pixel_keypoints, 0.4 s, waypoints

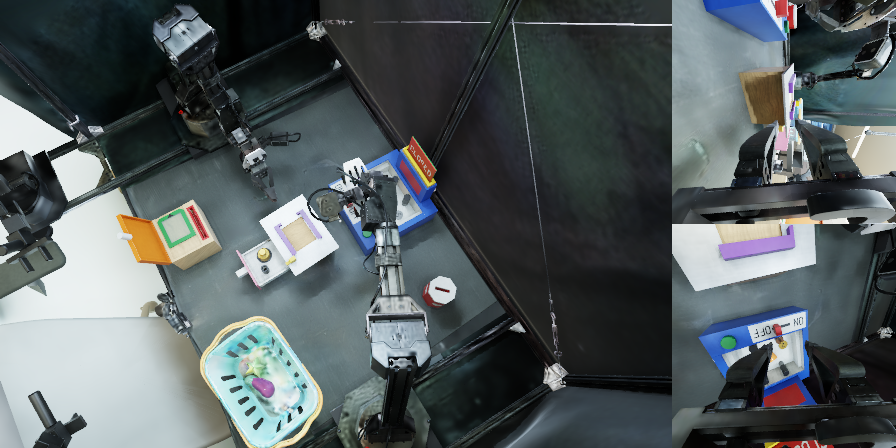R 44 -72 1127, -24 2 97, -36 -93 -7, 46. L -160 -68 1165, 55 83 -4, 12 -13 -98, 25. Camera 1193, 0 -30 -95

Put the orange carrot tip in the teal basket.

R556426542558467529539436545 L413402500438458497438463503
